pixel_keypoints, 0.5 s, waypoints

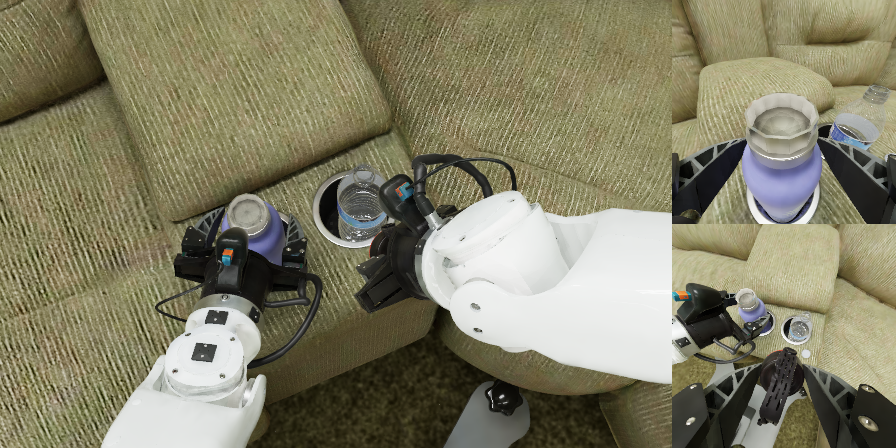R 62 30 859, -27 -4 96, 80 -57 20, 49. L -97 -3 1019, 12 -65 75, 99 11 -7, 80. Camera 1039, 0 -33 -94

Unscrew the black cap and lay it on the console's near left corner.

R607559500551555505570533495 L305722372386600384290585385
